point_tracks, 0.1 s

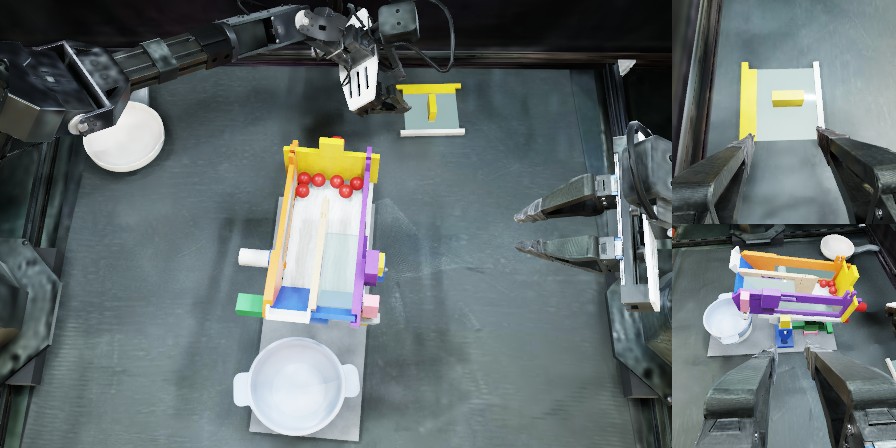R 180 8 594, -86 8 50, 11 -94 34, 20. L 97 -196 937, 70 26 66, 5 91 -41, 49. Camera 868, -1 -35 -94
0: (671.2, 221.9, 0.535)
1: (527.0, 252.7, 0.588)
2: (527.3, 212.4, 0.601)
10: (345.1, 56.4, 0.858)
11: (403.5, 111.0, 0.923)
12: (399.3, 72.5, 0.951)

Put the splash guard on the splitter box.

0: (671.2, 221.6, 0.535)
1: (527.1, 253.0, 0.587)
2: (527.2, 212.1, 0.601)
10: (359.7, 59.7, 0.864)
11: (417.5, 114.0, 0.928)
12: (413.8, 75.5, 0.956)
